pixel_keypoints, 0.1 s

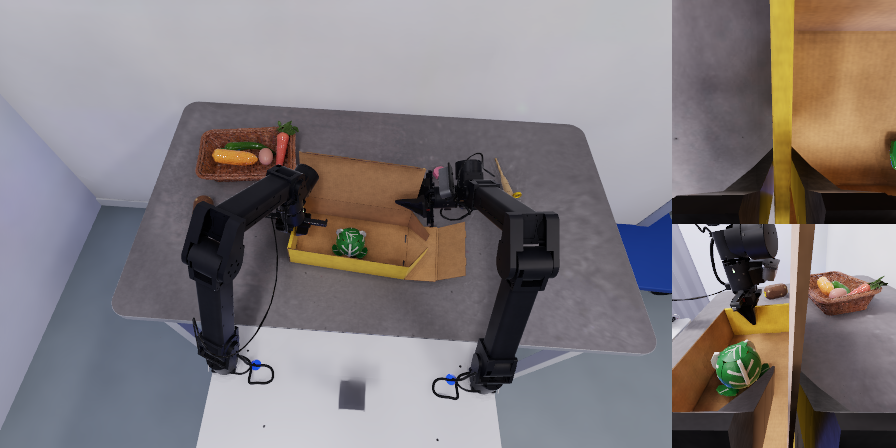R 167 -64 999, -97 3 24, 13 -80 59, 15. L -111 24 1040, -3 47 88, 99 16 -5, 8. Camera 957, 2 -50 -86

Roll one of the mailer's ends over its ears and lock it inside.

R612461503564474507566456511 L456483504463518502455515502
